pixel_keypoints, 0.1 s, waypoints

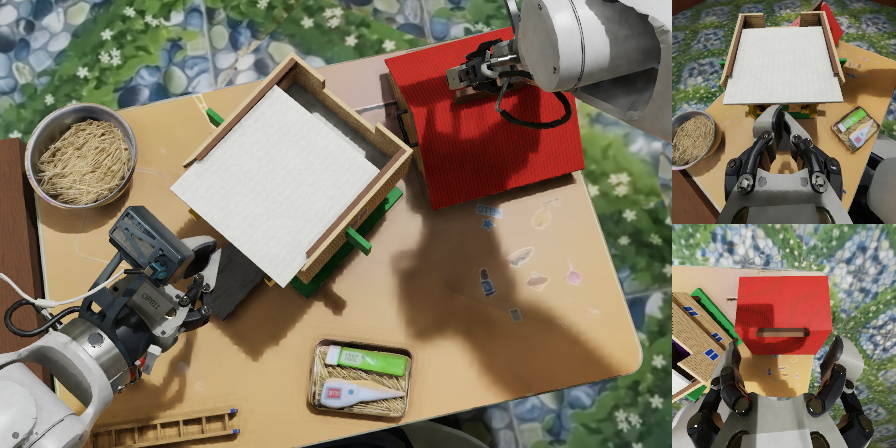R 173 -163 868, -10 -8 99, 96 -26 7, 112. L -120 30 827, 59 -56 58, 76 63 -16, 0. Camera 949, 0 -25 -97

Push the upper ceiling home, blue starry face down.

R705246501607289501723243500 L294649502389546501376527502
